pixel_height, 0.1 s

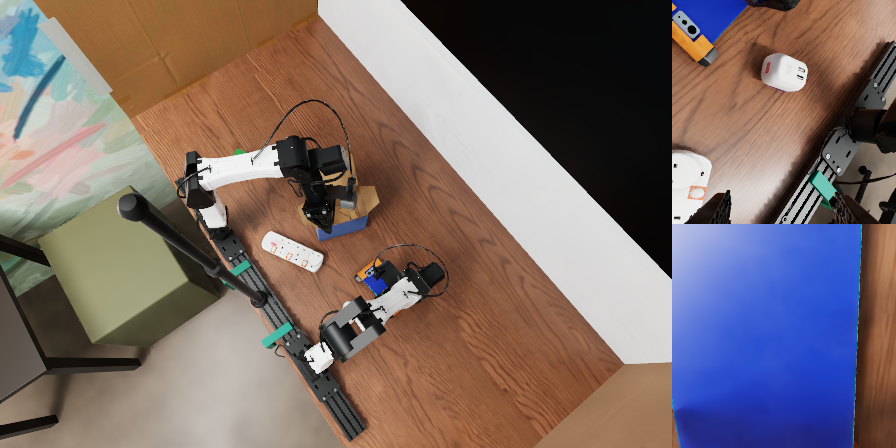R 198 1309 202, -8 98 16, 77 -4 64, 94. L -5 1059 339, 32 75 -59, -15 -57 -81, 35. Camera 1349, 1 95 31, 100 -1 0

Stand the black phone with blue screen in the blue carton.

R391293024496498503501 L336230282509513497499
